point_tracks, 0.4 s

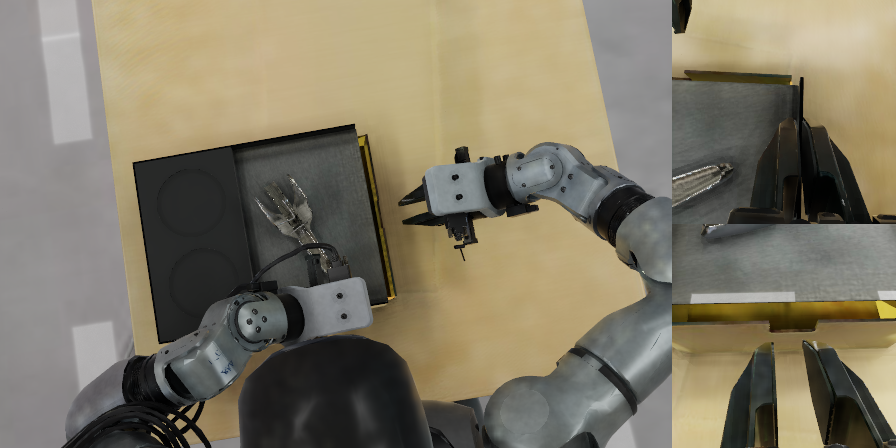R 84 -15 906, -79 22 57, -17 -97 15, 15. L 25 93 887, 70 -2 71, 18 97 -14, 2. Camera 968, 0 -15 -99
0: (507.1, 183.9, 0.838)
1: (413.1, 225.7, 0.904)
2: (407.4, 195.9, 0.909)
10: (277.3, 319.0, 0.801)
11: (360.6, 317.4, 0.885)
12: (356.9, 297.6, 0.889)

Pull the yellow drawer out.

0: (491.3, 185.9, 0.848)
1: (398.3, 220.7, 0.915)
2: (395.1, 203.8, 0.918)
10: (277.3, 318.9, 0.801)
11: (360.3, 316.4, 0.885)
12: (357.0, 298.5, 0.888)
